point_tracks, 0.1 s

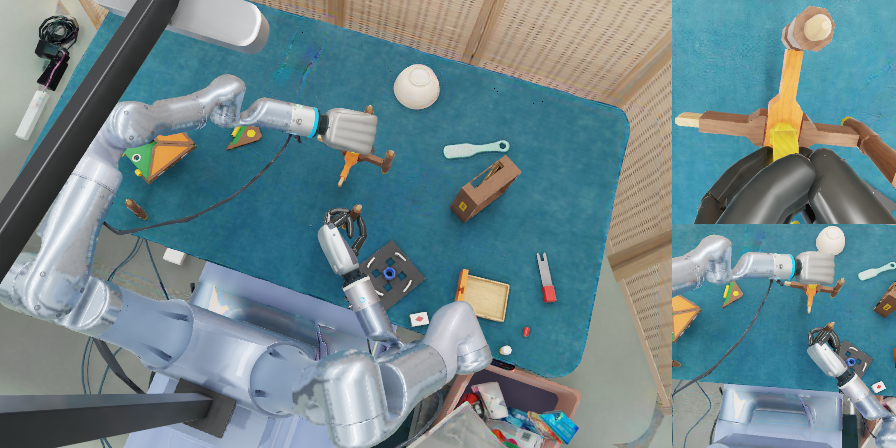R 38 -21 1125, 35 -59 72, -85 -53 -2, 16, tips -19 92 113, -40 106 142, -39 76 93, -50 75 74, -64 75 60. L 41 -170 1156, 5 24 97, 97 22 -10, 15, tips 9 97 115, 33 108 146, 30 72 85, 43 79 70, 57 75 56. Camera 1224, 0 -30 -95
0: (333.6, 249.7, 1.038)
1: (361.4, 218.3, 1.125)
2: (346.9, 209.3, 1.124)
3: (-0.019, 0.092, 0.113)
4: (-0.040, 0.106, 0.142)
5: (-0.039, 0.076, 0.093)
6: (-0.050, 0.075, 0.074)
7: (-0.064, 0.075, 0.060)
10: (354.1, 120.8, 1.039)
11: (362.8, 146.4, 1.154)
12: (346.9, 143.1, 1.157)
13: (0.009, 0.097, 0.115)
14: (0.033, 0.108, 0.146)
15: (0.030, 0.072, 0.085)
16: (0.043, 0.079, 0.070)
17: (0.057, 0.075, 0.056)

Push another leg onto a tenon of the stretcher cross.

0: (321.8, 247.5, 1.047)
1: (346.5, 208.9, 1.125)
2: (337.8, 205.0, 1.125)
10: (354.1, 120.8, 1.039)
11: (359.4, 145.7, 1.155)
12: (350.3, 143.8, 1.157)
